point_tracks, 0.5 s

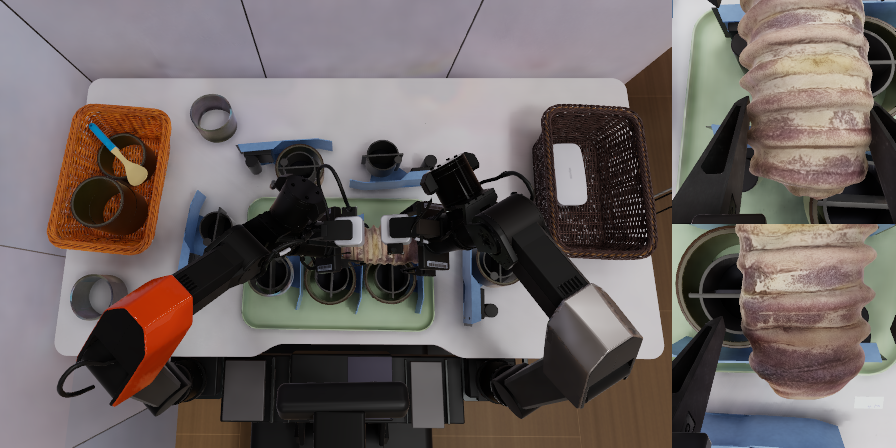R 120 33 721, -43 18 88, 0 -98 20, 90. L 46 36 731, 79 12 60, 0 98 -20, 59. Camera 847, -1 -20 -98
0: (452.2, 231.4, 0.615)
1: (406.3, 274.5, 0.710)
2: (404.2, 212.1, 0.732)
10: (305.4, 237.6, 0.659)
11: (362.6, 267.1, 0.723)
12: (361.9, 222.6, 0.739)

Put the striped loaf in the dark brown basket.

0: (450.7, 232.7, 0.618)
1: (404.9, 255.8, 0.721)
2: (404.1, 231.5, 0.729)
10: (305.3, 237.6, 0.659)
11: (362.3, 255.3, 0.727)
12: (362.0, 234.0, 0.735)
